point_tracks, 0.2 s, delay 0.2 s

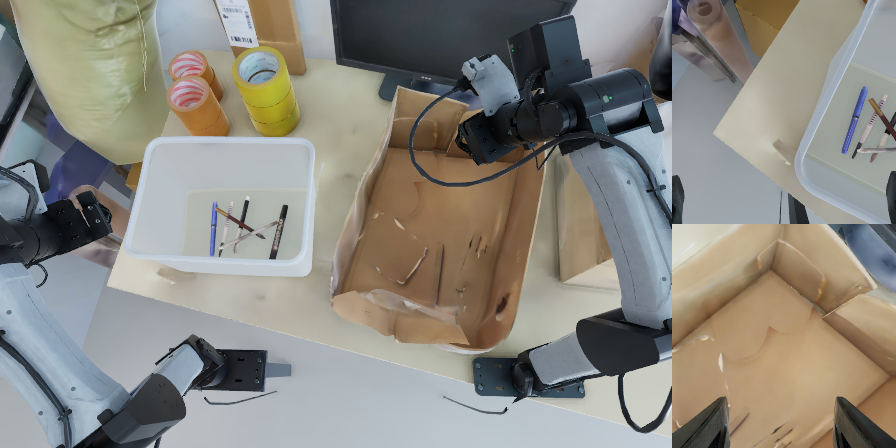R 220 -144 631, -18 -10 98, 85 -52 11, 53. L -408 4 619, -14 -13 98, 91 -40 8, 98. Camera 852, -7 -35 -93
0: (524.1, 122.4, 0.513)
1: (456.4, 144.7, 0.627)
2: (493.6, 122.1, 0.634)
10: (25.3, 239.6, 0.501)
11: (109.9, 211.5, 0.624)
12: (36.7, 242.1, 0.615)

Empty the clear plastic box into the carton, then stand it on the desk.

0: (487.5, 117.8, 0.519)
1: (424.1, 141.6, 0.630)
2: (457.5, 114.8, 0.639)
10: (17.2, 261.9, 0.495)
11: (99.2, 227.4, 0.619)
12: (27.5, 266.6, 0.605)
